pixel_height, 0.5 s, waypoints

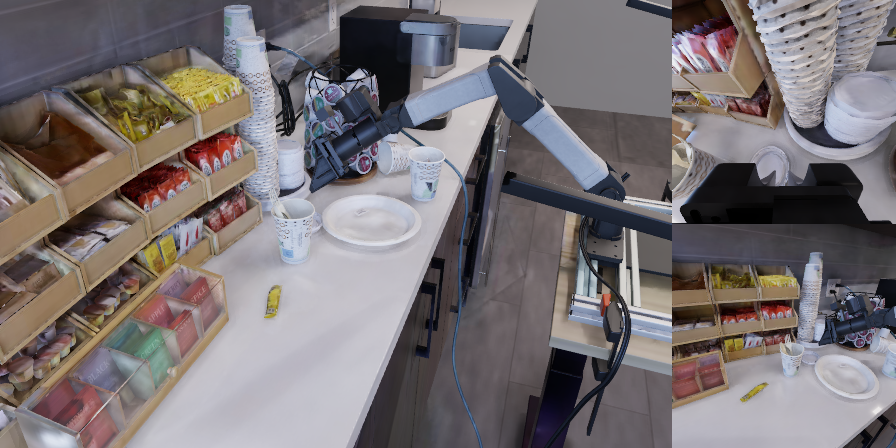R -48 605 1202, -84 54 -4, 14 28 95, 18. Camera 681, 0 50 86, 100 0 0

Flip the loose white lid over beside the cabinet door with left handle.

R315195053500501497501
